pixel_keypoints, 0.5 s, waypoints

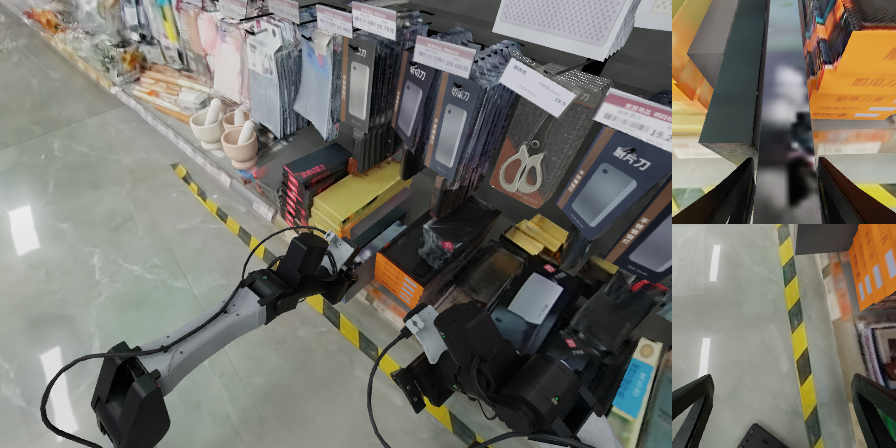R 141 236 618, -36 19 91, 78 -46 41, 98. L 24 113 810, 59 -2 81, 70 51 -50, 45. Camera 886, -2 -68 -73

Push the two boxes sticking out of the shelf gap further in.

R627721500 L477590511521595509499567513
